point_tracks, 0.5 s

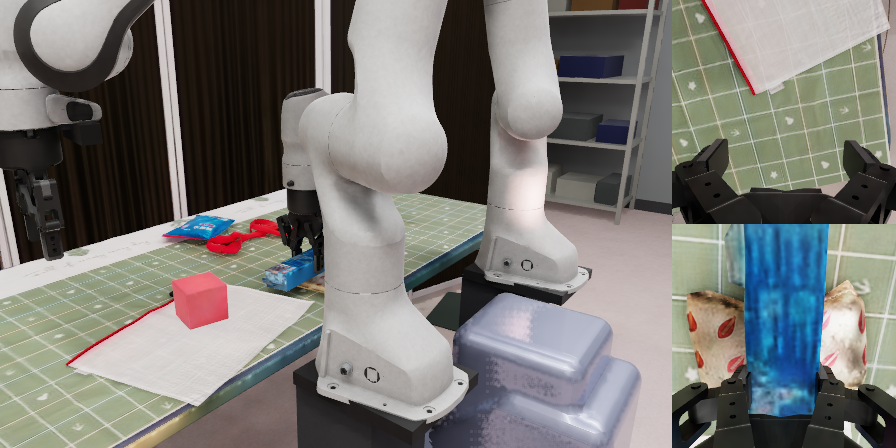R -56 74 1128, 0 95 30, 83 16 -53, 40. L -382 27 745, 1 95 31, 62 24 -75, 85. Camera 467, 0 -95 -31
0: (306.5, 203.1, 1.092)
1: (295.7, 258.4, 1.144)
2: (320.1, 264.5, 1.112)
10: (29.0, 154.2, 0.708)
11: (55.0, 256.0, 0.706)
12: (36.0, 234.5, 0.784)

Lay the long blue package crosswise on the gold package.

0: (306.7, 192.4, 1.085)
1: (288.1, 246.5, 1.149)
2: (329.2, 256.2, 1.096)
10: (29.0, 154.2, 0.708)
11: (55.0, 255.9, 0.706)
12: (36.0, 234.5, 0.784)
